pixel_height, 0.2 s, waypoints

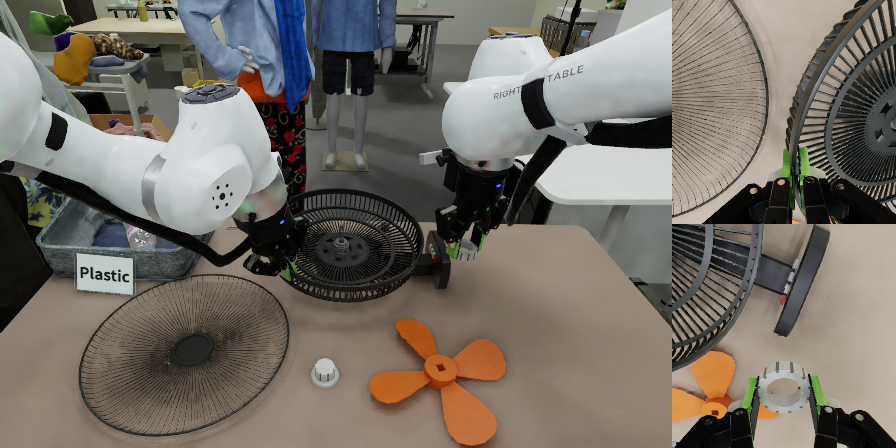R 235 439 583, 0 100 1, 91 0 41, 48. L -74 469 549, 18 96 21, 63 -28 73, 8. Camera 570, 1 56 83, 100 -2 0

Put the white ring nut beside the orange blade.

R475264104500515500460 L289271101500500500492
